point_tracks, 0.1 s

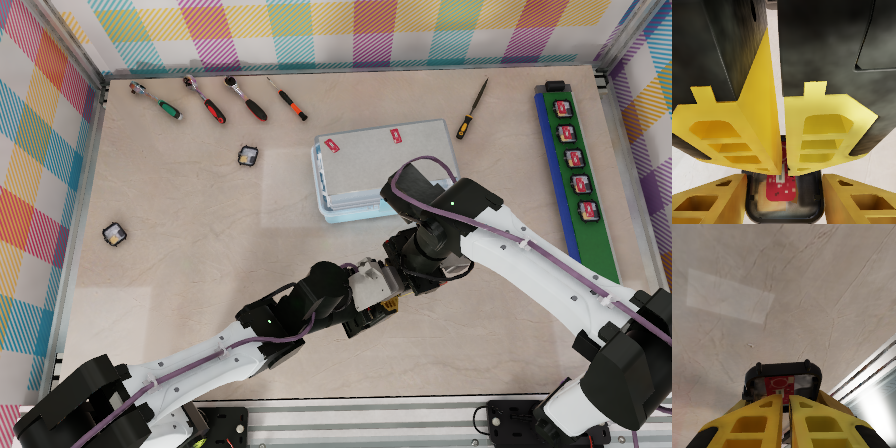R 102 96 791, -27 52 81, 40 83 -39, 3. L 83 109 798, 79 -14 59, 40 85 -34, 37. Camera 902, -2 -36 -93
0: (428.7, 247.5, 0.693)
1: (394.6, 276.2, 0.795)
2: (400.9, 288.5, 0.786)
10: (327.8, 306.8, 0.727)
11: (393.2, 304.7, 0.789)
12: (378.2, 274.2, 0.808)

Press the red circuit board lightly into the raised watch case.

0: (423.7, 250.0, 0.708)
1: (391.6, 280.2, 0.809)
2: (397.6, 291.8, 0.799)
10: (327.0, 306.8, 0.728)
11: (387.3, 294.7, 0.796)
12: (382.0, 283.9, 0.803)
